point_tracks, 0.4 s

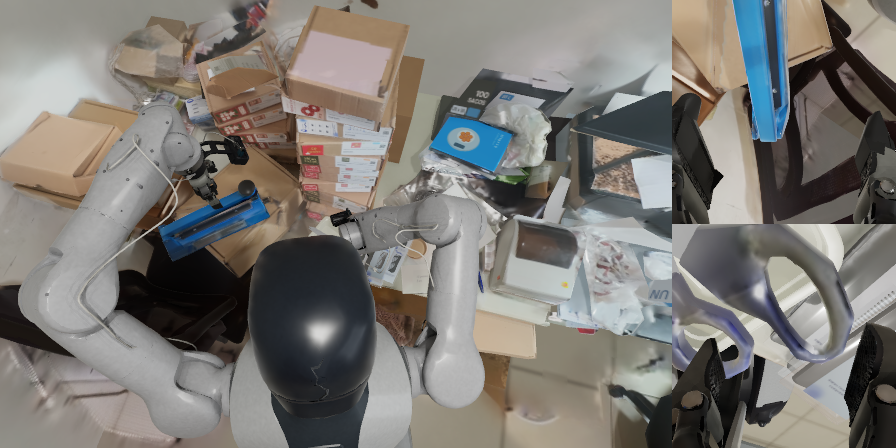R 62 94 1252, -1 27 96, 95 -31 9, 78. L -304 -82 921, 4 33 94, 44 84 -32, 85. Camera 1273, -1 -35 -94
0: (356.9, 244.5, 1.137)
1: (340.8, 256.9, 1.247)
2: (368.4, 247.7, 1.257)
10: (192.3, 167.3, 0.808)
11: (219.3, 208.2, 0.904)
12: (205.0, 173.4, 0.937)

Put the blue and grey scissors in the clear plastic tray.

0: (356.8, 244.3, 1.131)
1: (340.1, 257.0, 1.242)
2: (368.8, 247.4, 1.252)
10: (192.3, 167.3, 0.808)
11: (219.3, 208.3, 0.904)
12: (205.0, 173.3, 0.937)
